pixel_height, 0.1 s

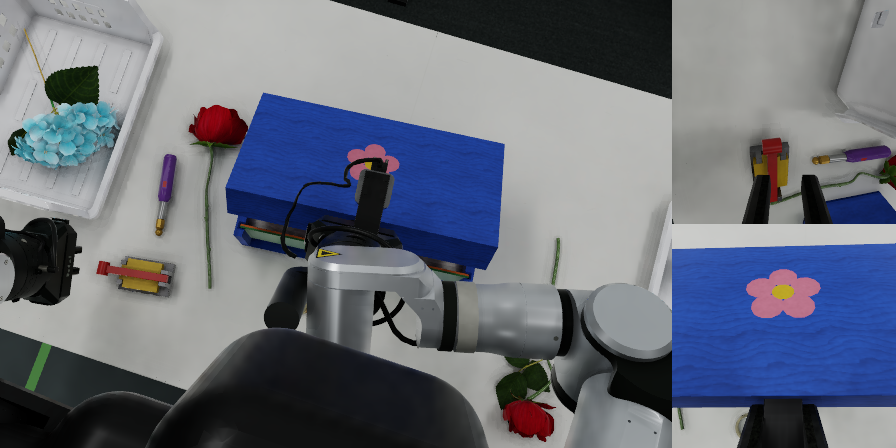R 28 850 153, 10 87 48, 98 0 -22, 26. L -401 962 135, 17 97 19, 14 -21 97, 24. Camera 1071, 0 98 19, 100 0 0

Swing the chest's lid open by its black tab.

R361215245504501500474 L072260109500500500501
